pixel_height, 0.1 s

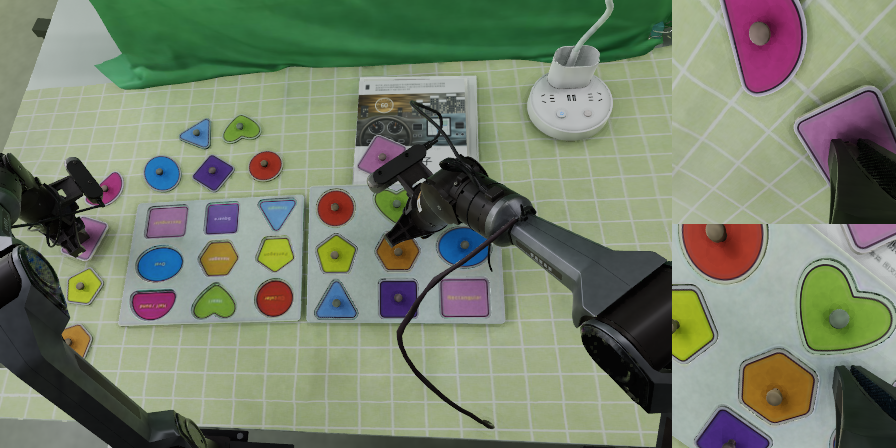R 35 785 357, -17 95 25, 82 0 57, 5. L -543 807 376, -7 99 8, 61 10 -78, 12. Camera 837, -11 90 41, 99 12 0

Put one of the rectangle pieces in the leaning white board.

R422224044498500499499 L079242058496497501496
